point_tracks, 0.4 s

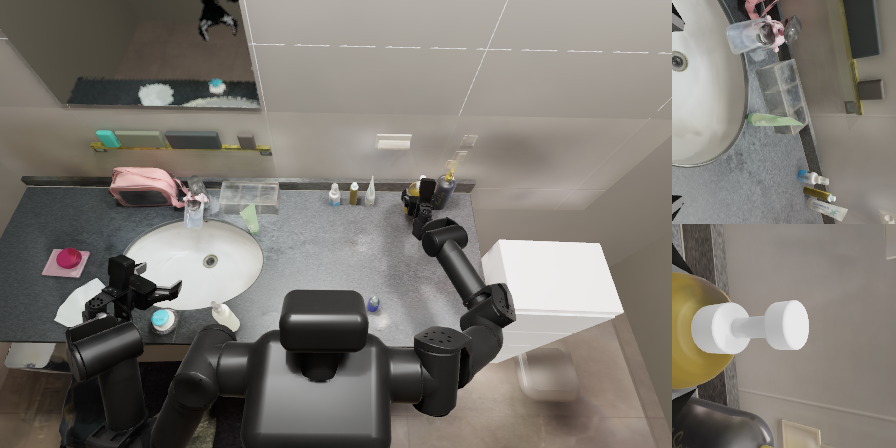R 294 -111 1339, 8 -54 84, 99 10 -4, 70. L -453 130 989, 33 -37 87, 91 38 -18, 107. Camera 1235, 2 -48 -87
0: (420.4, 210.0, 1.239)
1: (404.4, 192.1, 1.341)
2: (429.3, 194.5, 1.338)
10: (130.7, 296.6, 0.884)
11: (186.7, 282.0, 0.977)
12: (147.7, 263.1, 1.000)

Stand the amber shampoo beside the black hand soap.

0: (419.7, 206.3, 1.259)
1: (405.9, 189.0, 1.360)
2: (426.4, 190.9, 1.358)
